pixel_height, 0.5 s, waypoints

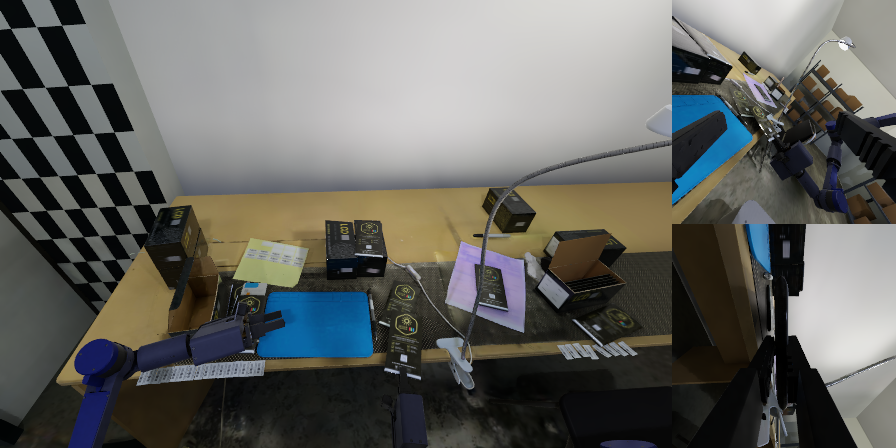R 163 718 303, 8 -5 100, 0 -100 -5, 8. L -121 539 337, 94 0 33, 24 -70 -67, 82. Base. Camera 744, 0 64 77, 100 -1 0

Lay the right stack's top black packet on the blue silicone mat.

R403372038499500501492 L277319205 B500500500
